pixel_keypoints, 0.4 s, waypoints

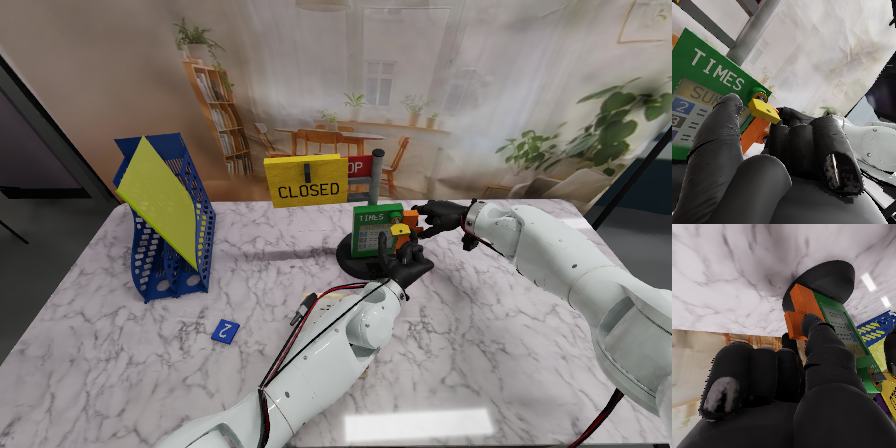R 220 15 786, -78 48 40, 10 73 -68, 27, tips 18 -118 198, 19 -158 196, -3 -121 122, 12 -123 89, 27 -118 103. L 150 16 679, -15 -80 57, 99 -9 13, 57, tips -30 99 222, -29 166 205, -22 118 121, -8 119 114, 8 117 107. Camera 704, 0 -68 -73

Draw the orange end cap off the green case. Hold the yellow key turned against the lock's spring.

R622476501579506489581514513t508489493i504510493 L579579503570508498557511507t510510498i505493498
